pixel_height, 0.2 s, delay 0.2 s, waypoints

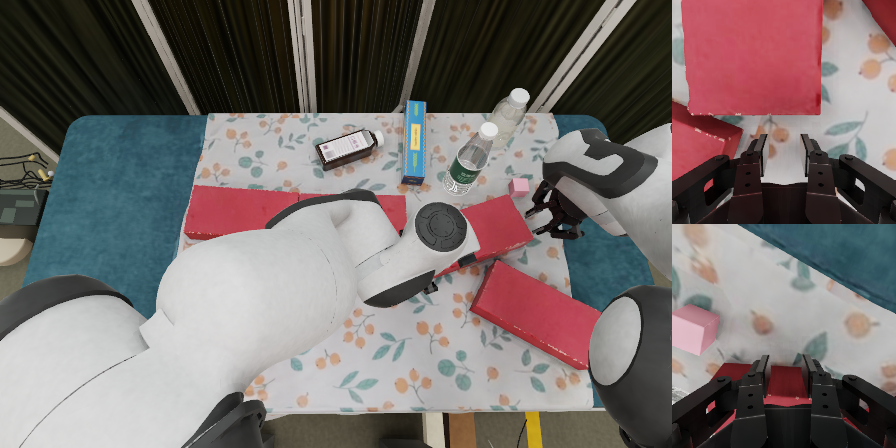R 446 803 337, -20 98 3, 34 10 -93, 29. L 170 805 235, 9 99 12, 34 9 -94, 29. Camera 852, 1 93 38, 100 -1 0

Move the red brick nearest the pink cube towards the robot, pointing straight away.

R531226042501500498499 L420265036500500499500
